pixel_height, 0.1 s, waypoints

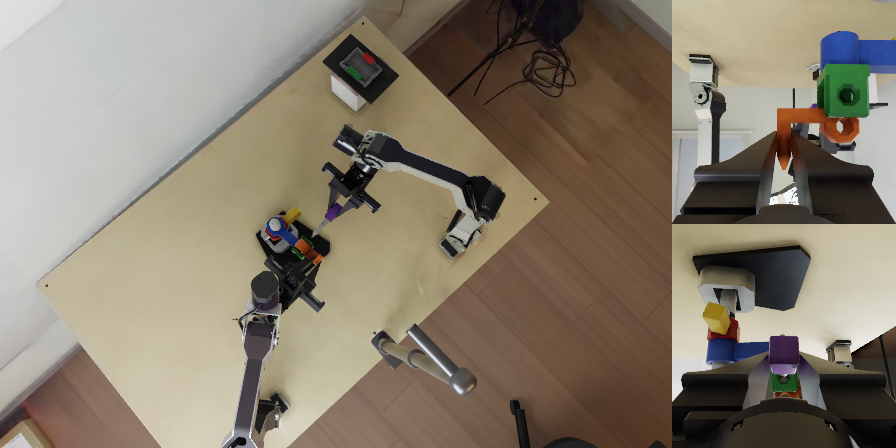R -2 1317 285, -50 64 -58, 76 -1 -66, 22. L -46 1281 154, 58 49 65, -75 0 66, 12. Camera 1495, 0 98 19, 100 0 0

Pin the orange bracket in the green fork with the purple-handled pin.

R334211178500500500484 L316264196498499501488
